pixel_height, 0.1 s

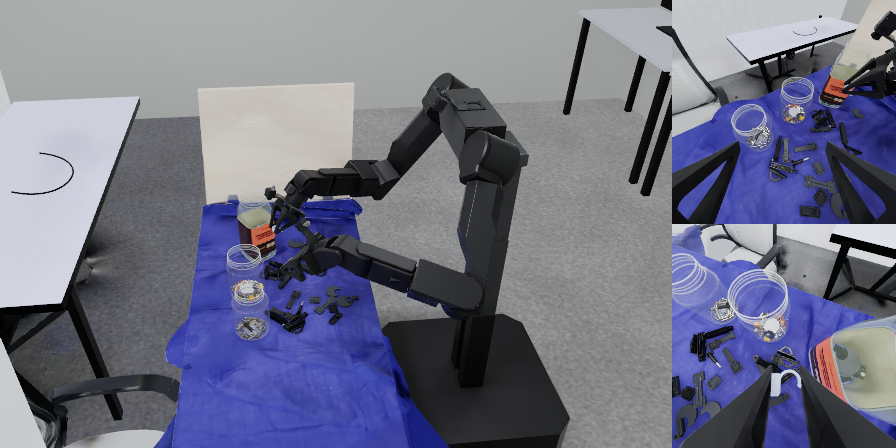R -186 1091 1575, -57 74 -36, -52 1 85, 31. L -112 1027 1332, -76 50 42, 48 0 88, 99. Camera 1260, 0 56 83, 100 0 0

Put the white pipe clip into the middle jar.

R267230175502501498492 L294259233500500500501
